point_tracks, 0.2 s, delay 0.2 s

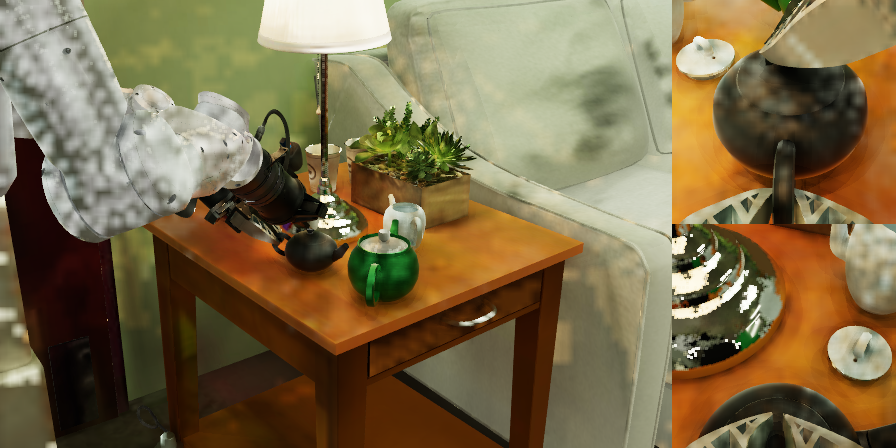R -44 8 1314, 43 40 81, 82 22 -53, 12. L -103 22 1357, 75 66 -6, -39 38 -84, 8. Camera 576, 0 -92 -38
0: (271.3, 196.9, 1.217)
1: (300.3, 226.7, 1.323)
2: (316.4, 231.2, 1.306)
10: (218.7, 189.9, 1.363)
11: (269.3, 241.1, 1.345)
12: (277.1, 234.3, 1.368)

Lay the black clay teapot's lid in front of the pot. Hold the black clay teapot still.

0: (271.1, 180.7, 1.208)
1: (303.2, 212.8, 1.311)
2: (313.3, 215.5, 1.300)
10: (219.3, 189.7, 1.363)
11: (271.0, 239.9, 1.349)
12: (276.6, 235.1, 1.365)
